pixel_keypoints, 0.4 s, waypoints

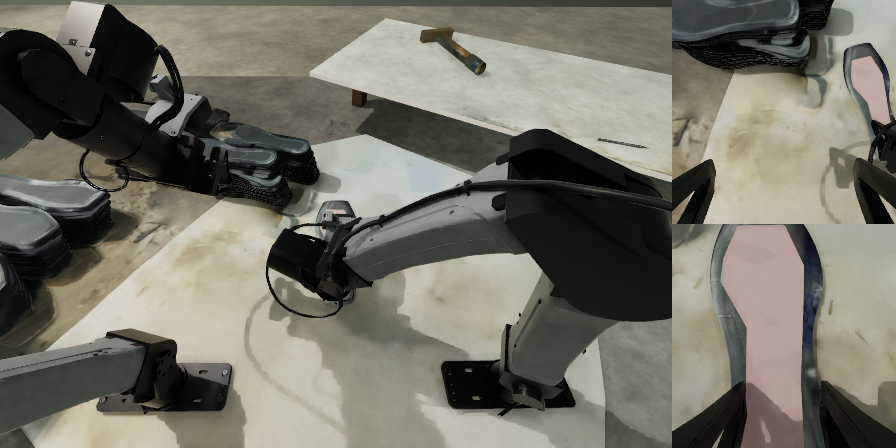R 7 79 603, 6 -2 100, 100 3 -6, 52. L -217 -72 449, 11 17 98, 97 19 -14, 98. Camera 548, 0 -62 -79

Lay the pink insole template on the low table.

R500579515491567511515568513 L302382500398442499328423501
